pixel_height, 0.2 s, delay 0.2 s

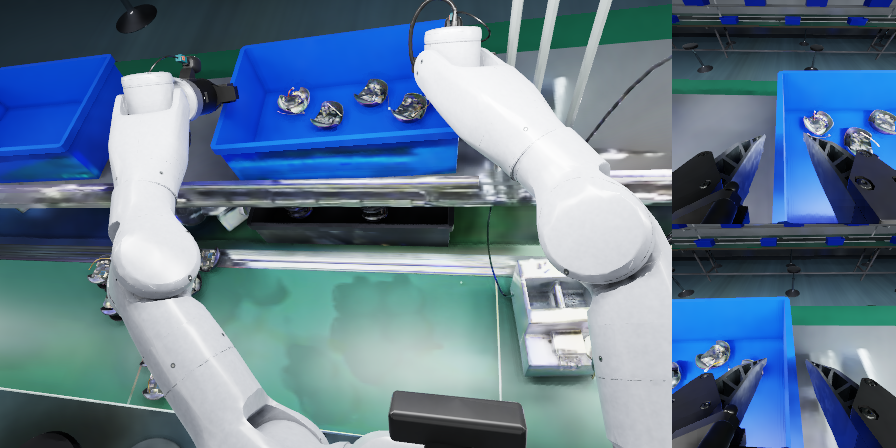R 94 608 716, 12 64 76, 99 1 -17, 46. L -382 607 740, 9 64 76, 99 -1 -11, 45. Camera 987, -19 83 53, 98 22 0

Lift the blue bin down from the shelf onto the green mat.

R454071355499500500499 L230100358500500500501
